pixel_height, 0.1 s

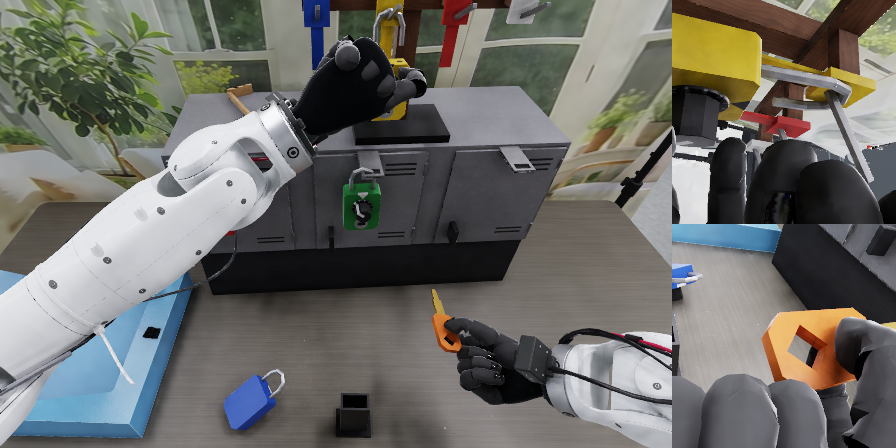R 163 501 311, -70 -20 69, 33 -94 7, 5, tips -24 -146 194, -15 -148 187, -16 -120 109, -5 -119 103, 9 -115 89. L 68 217 484, 35 39 85, 68 -73 5, 31, tips -35 153 178, -21 182 176, -9 140 101, 4 137 77, 16 137 66. Camera 697, 0 69 73, 100 0 0

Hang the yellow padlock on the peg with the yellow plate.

R446326196500500500495i500500500l500500500 L388087481500500500503t501501500i500500500l500500500
